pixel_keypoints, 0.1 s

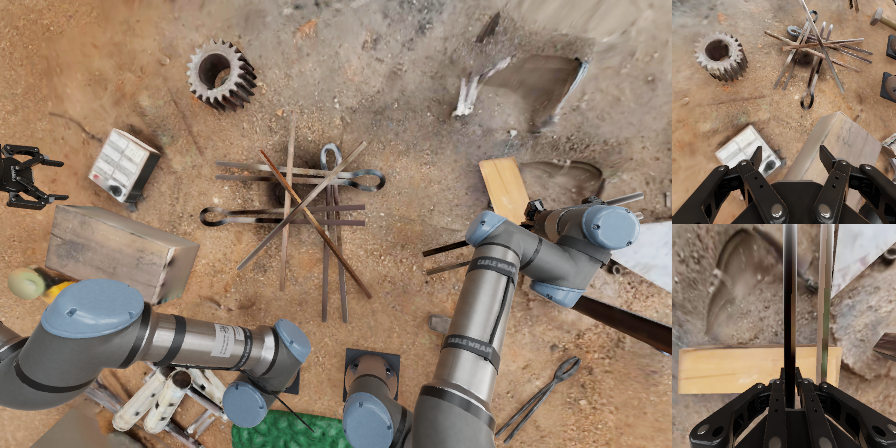R 514 6 821, 16 0 99, 28 96 -5, 18. L -673 -107 766, 49 1 87, 28 95 -17, 87. Camera 956, -16 0 -99

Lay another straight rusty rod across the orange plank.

R712503517688498514690508515 L162425500234466500229407500
